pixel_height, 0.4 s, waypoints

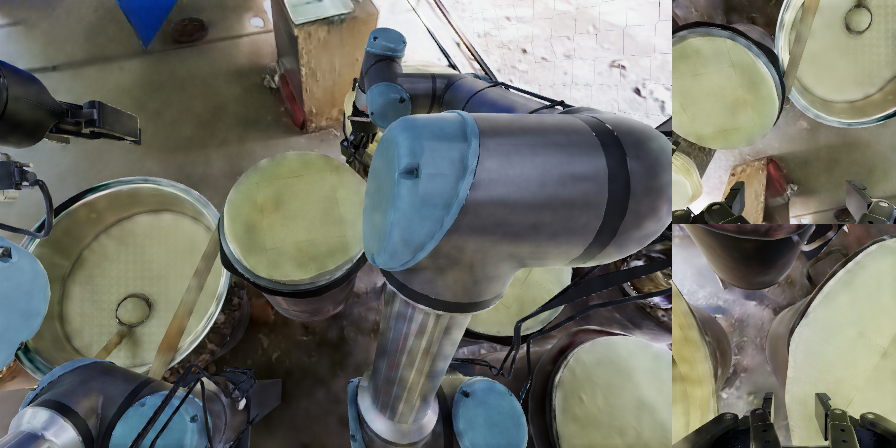R 73 690 522, -12 99 -12, -69 -17 -70, 40. L -299 334 280, 0 88 47, -100 0 -1, 88. Camera 750, 3 91 42, 100 -3 0

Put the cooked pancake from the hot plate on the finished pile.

R351168015499500500501
